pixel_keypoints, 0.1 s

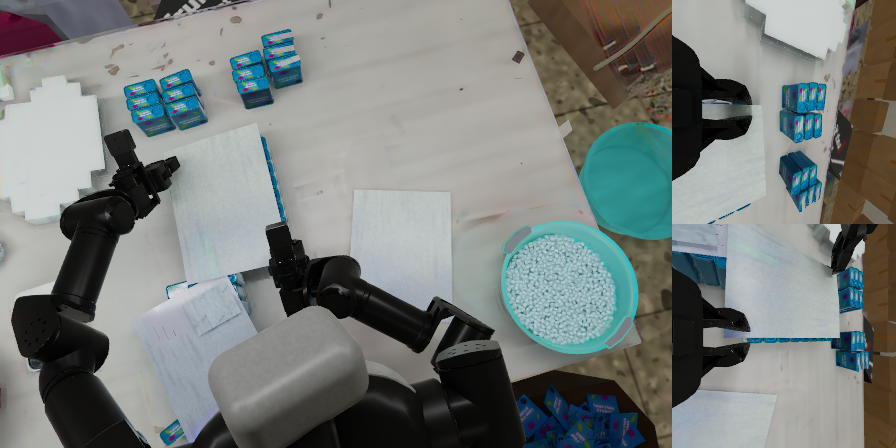R -120 50 1237, -15 -35 93, 96 -26 6, 20. L -424 -157 1285, -1 -42 91, 96 -26 -11, 20. Camera 1335, 0 -21 -98

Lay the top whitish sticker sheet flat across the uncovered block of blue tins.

R455560483439533483466522485 L313431483342401483316412486
